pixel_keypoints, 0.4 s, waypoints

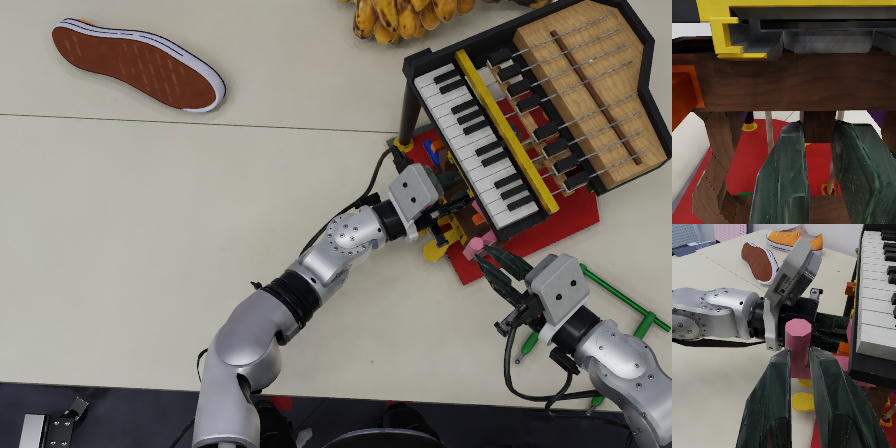R 166 36 736, -65 -60 47, 74 -64 21, 10. L 173 -54 837, 90 -42 12, 43 85 -29, 14. Camera 933, 0 -31 -95

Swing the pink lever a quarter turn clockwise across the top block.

R729654504635552505652530504 L553495500641445502634426498
